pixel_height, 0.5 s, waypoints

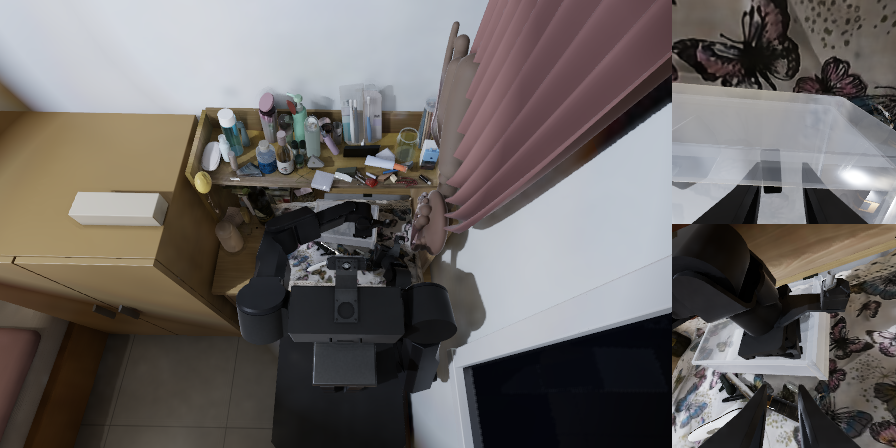R 165 1138 498, -26 49 83, 91 42 3, 21. L 122 1264 607, 9 100 -3, -4 -2 -100, 28. Camera 1303, 1 89 46, 100 -1 0

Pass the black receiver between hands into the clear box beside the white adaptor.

R379246165500500500501 L363236013502500500501
